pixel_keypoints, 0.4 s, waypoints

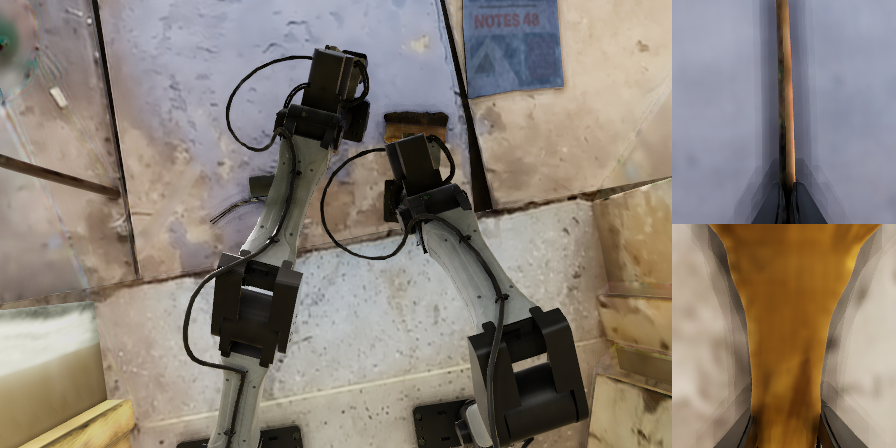R 126 -45 965, 3 -13 99, 100 3 -2, 27. L 19 -193 981, 25 -28 93, 95 24 -19, 5. Camera 963, -1 -10 -99

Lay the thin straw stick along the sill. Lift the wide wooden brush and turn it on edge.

R586465475570455478583456479 L492338478516330482505326481
